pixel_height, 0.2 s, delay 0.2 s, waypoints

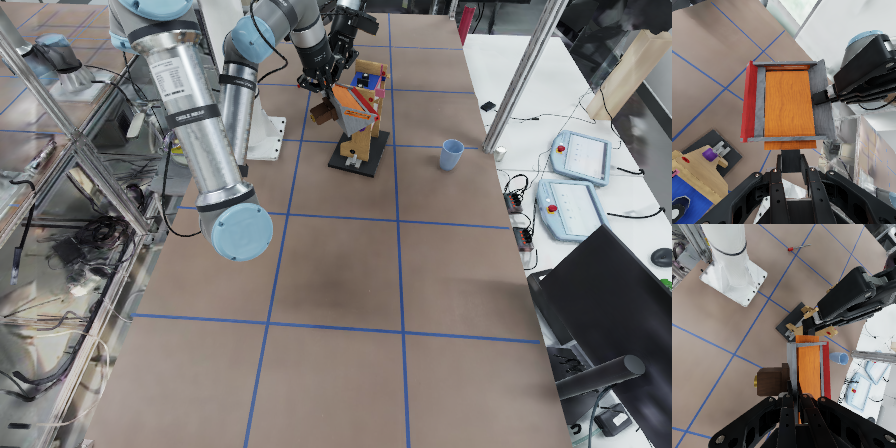R -19 554 820, 24 95 19, 86 -30 41, 7. L -16 579 938, -31 83 -46, -78 -50 -38, 30. Camera 1008, 0 82 58, 100 0 0

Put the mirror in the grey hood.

R329093453500500500493 L331077429500500500470
